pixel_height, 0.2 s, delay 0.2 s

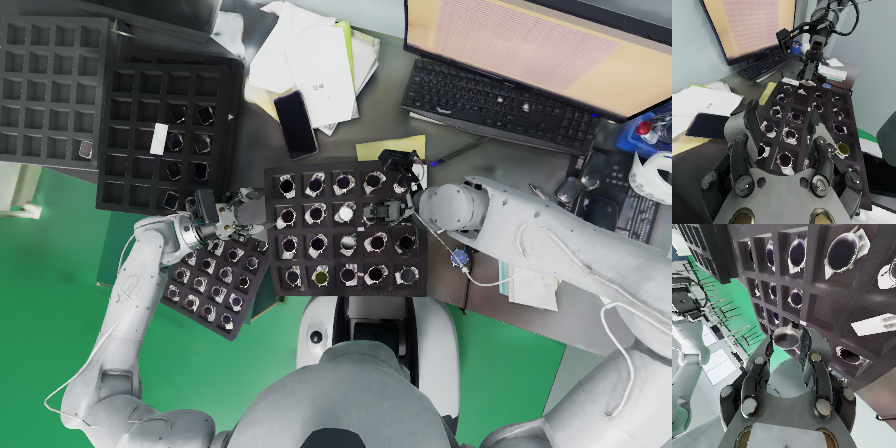R -52 866 20, -69 73 -1, 73 69 3, 37. L -273 798 29, 94 13 31, 32 -8 -94, 60. Camera 991, -15 99 -1, 99 15 0

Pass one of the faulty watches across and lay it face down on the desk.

R356214137499501534493 L279212178504513495499
